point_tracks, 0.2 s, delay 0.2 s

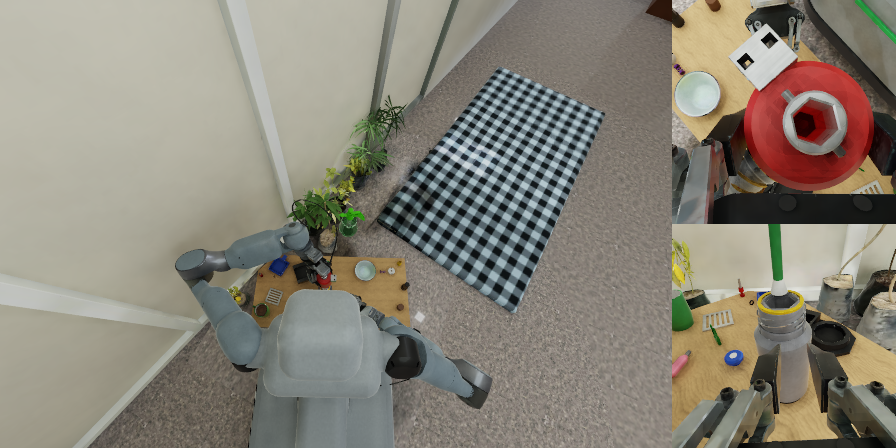R 9 339 1321, -76 -37 54, 60 -73 35, 22. L -44 243 1180, 35 68 65, -67 66 -33, 70. Camera 1557, 2 -42 -91
0: (357.7, 307.0, 1.256)
1: (335.2, 297.4, 1.313)
2: (340.4, 290.3, 1.328)
10: (314.9, 263.9, 1.102)
11: (318.7, 287.6, 1.165)
12: (333.0, 272.5, 1.195)

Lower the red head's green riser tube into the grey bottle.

0: (357.6, 307.0, 1.256)
1: (335.2, 297.5, 1.313)
2: (340.4, 290.3, 1.328)
10: (315.3, 265.1, 1.113)
11: (322.2, 284.9, 1.184)
12: (329.9, 276.7, 1.200)
